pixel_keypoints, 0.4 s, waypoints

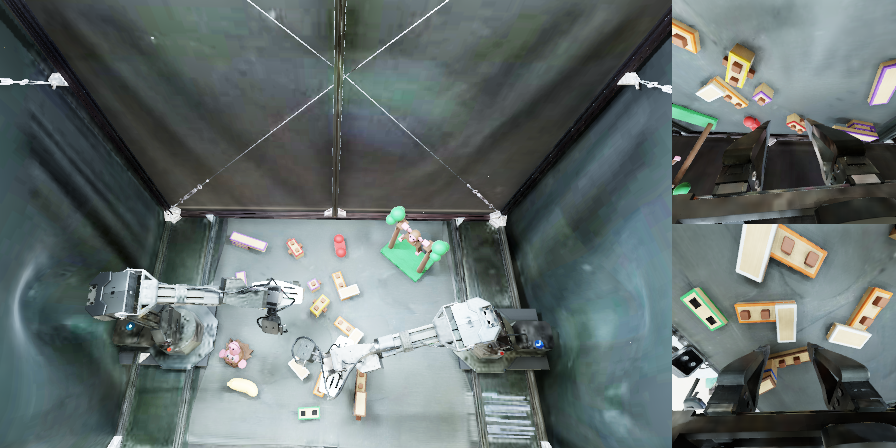R 7 422 1100, -2 45 89, 37 -83 42, 50. L -142 189 1163, 19 6 98, -98 -7 19, 46. Camera 1241, 2 -45 -89

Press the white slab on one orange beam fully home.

R503712502497739500507698503 L440599500443591501465594499
